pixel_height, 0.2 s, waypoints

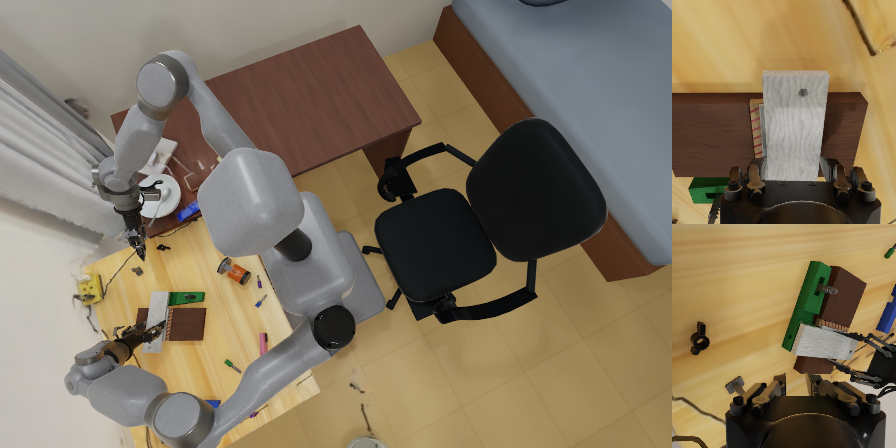R -634 1056 227, -7 75 -65, 35 -60 -72, 21. L -617 1161 22, -1 90 44, -100 -1 -1, 59. Camera 1188, 0 95 31, 100 0 0

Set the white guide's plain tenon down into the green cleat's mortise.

R143256132500500500499 L155322026501500500460
